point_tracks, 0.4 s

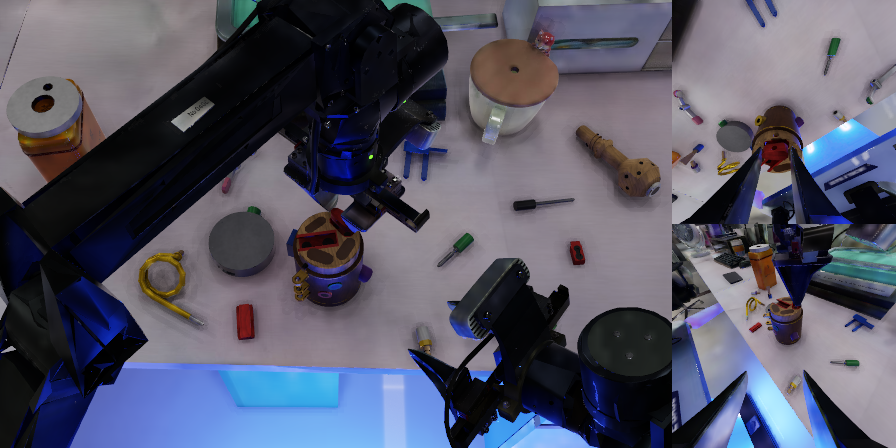R 95 100 598, -70 -25 67, 64 -63 43, 59. L 6 -10 647, 1 47 88, 75 57 -32, 26. Camera 682, -1 -48 -88
0: (564.6, 390.7, 0.518)
1: (415.3, 366.4, 0.581)
2: (465.4, 304.7, 0.615)
10: (342.0, 142.1, 0.541)
11: (360.4, 227.4, 0.640)
12: (324.7, 200.5, 0.654)

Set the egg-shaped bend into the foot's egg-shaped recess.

0: (561.2, 393.6, 0.515)
1: (409.6, 355.6, 0.571)
2: (463.0, 290.5, 0.600)
10: (341.8, 142.0, 0.541)
11: (357.6, 225.3, 0.640)
12: (327.0, 202.3, 0.653)
